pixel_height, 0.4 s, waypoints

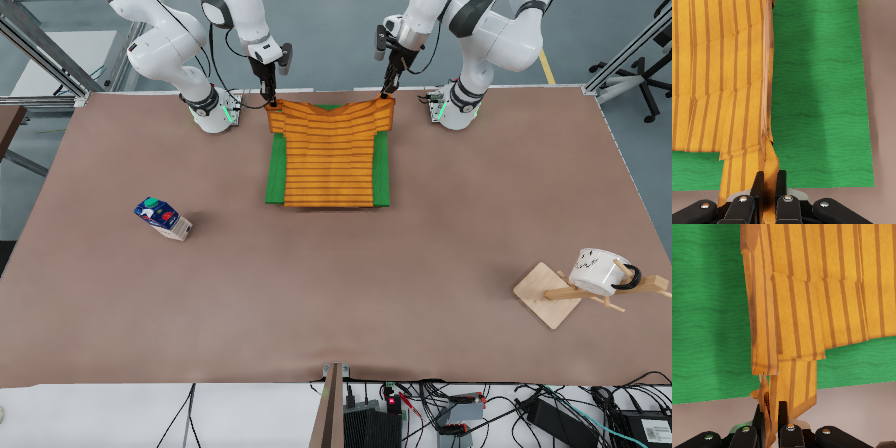R -241 723 733, 2 99 -16, -5 -15 -99, 12. L 154 691 731, -27 96 -8, 8 10 99, 12. Camera 932, -2 94 34, 100 2 0

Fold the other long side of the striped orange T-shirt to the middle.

R279102160479500500488 L384098179481502484488
